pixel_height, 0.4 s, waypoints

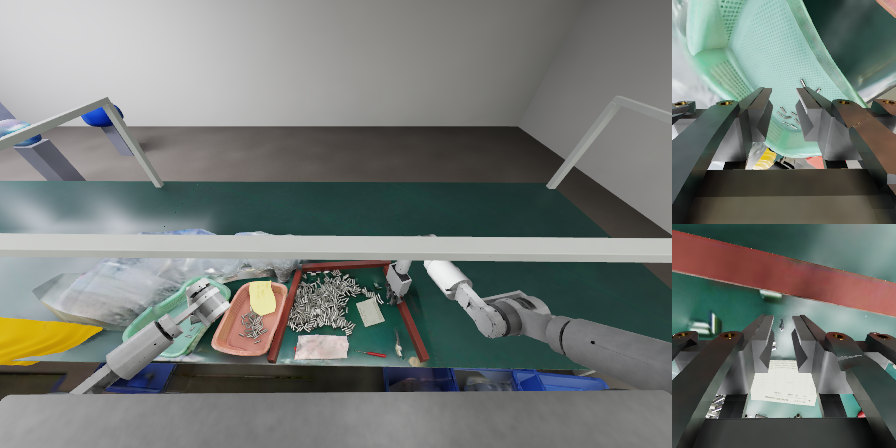R 235 926 484, 0 100 0, 36 0 -93, 18. L -535 827 384, -49 85 21, 34 40 -85, 23. Base. Camera 966, 0 70 72, 100 1 0

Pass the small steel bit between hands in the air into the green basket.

R391300031500500500499 L194312139500500500499 B500500500
